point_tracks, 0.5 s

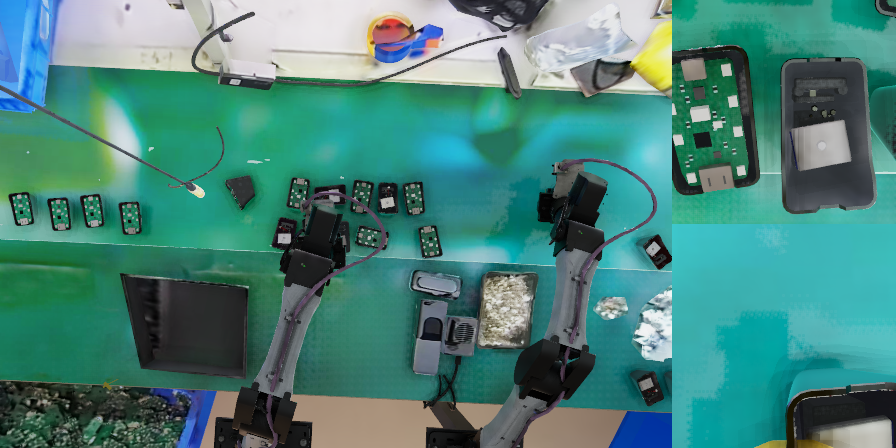R 473 -62 1448, 13 -38 92, 99 5 -12, 2. L -24 41 1373, 10 -15 98, 99 -2 -10, 12. Camera 1489, 1 -7 -100
0: (567.2, 215.5, 1.338)
1: (551.3, 194.6, 1.449)
2: (562.1, 195.1, 1.447)
10: (316.5, 256.1, 1.255)
11: (332.0, 244.1, 1.372)
12: (316.1, 244.4, 1.375)

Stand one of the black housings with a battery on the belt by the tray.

0: (565.6, 213.9, 1.343)
1: (543.9, 192.9, 1.456)
2: (566.1, 193.6, 1.451)
10: (317.6, 256.5, 1.264)
11: (332.9, 246.0, 1.381)
12: (317.2, 246.3, 1.384)
